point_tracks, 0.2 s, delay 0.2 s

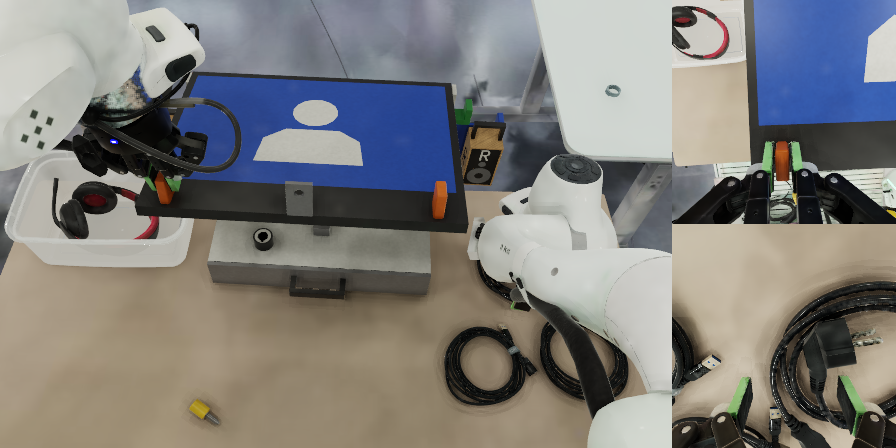R 341 119 1124, 1 58 81, 28 -78 55, 74. L -200 -52 706, 2 39 92, 100 6 -4, 13. Camera 1009, 0 -58 -82
0: (537.3, 253.5, 1.026)
1: (517.1, 310.3, 1.098)
2: (523.0, 267.6, 1.150)
10: (130.7, 122.5, 0.595)
11: (178.6, 179.7, 0.705)
12: (150.2, 178.1, 0.706)

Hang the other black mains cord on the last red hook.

0: (535.7, 257.4, 1.036)
1: (515.5, 313.3, 1.107)
2: (521.4, 271.0, 1.159)
10: (130.8, 122.5, 0.595)
11: (173.0, 179.5, 0.705)
12: (155.8, 178.5, 0.706)
